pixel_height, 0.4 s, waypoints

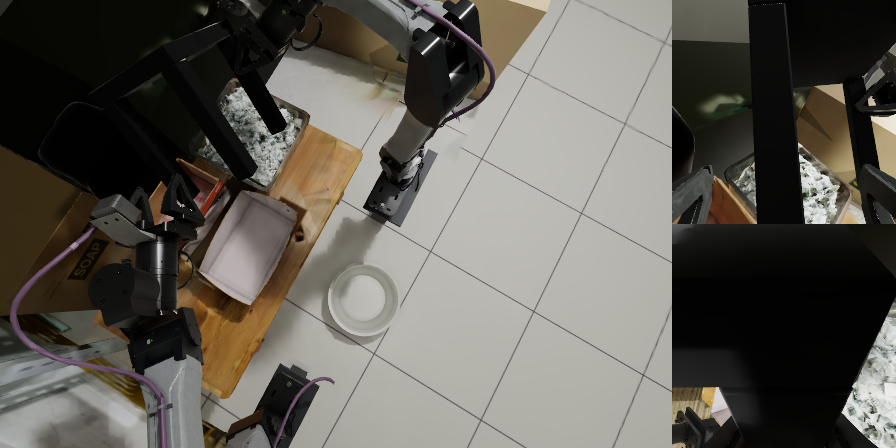R -168 595 404, -70 60 -38, 17 66 73, 30. L -282 552 157, -12 13 98, 91 -37 16, 75. Camera 1260, 0 98 18, 100 0 0

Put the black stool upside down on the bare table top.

R242064671498498503470 L155158708503494495499
